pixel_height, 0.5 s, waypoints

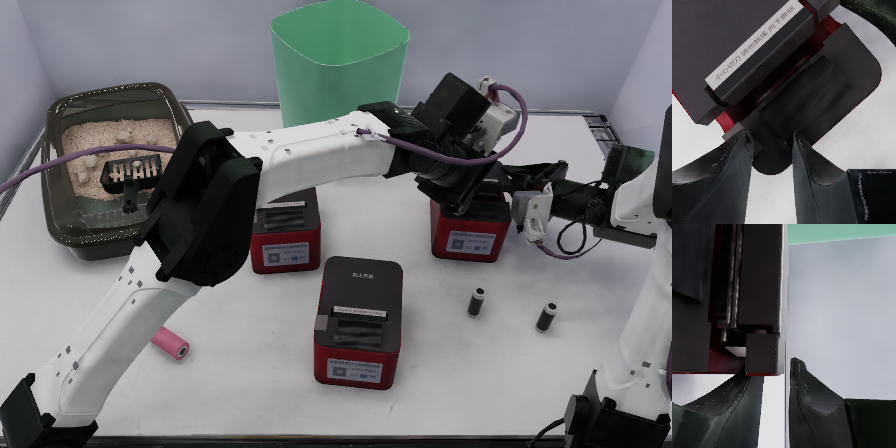R 289 594 688, -81 19 55, 1 -94 33, 18. L 198 585 622, 54 68 50, 67 1 -74, 23. Camera 699, 2 72 69, 100 -2 0

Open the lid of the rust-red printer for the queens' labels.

R508161124462504526499 L448215087495500507501
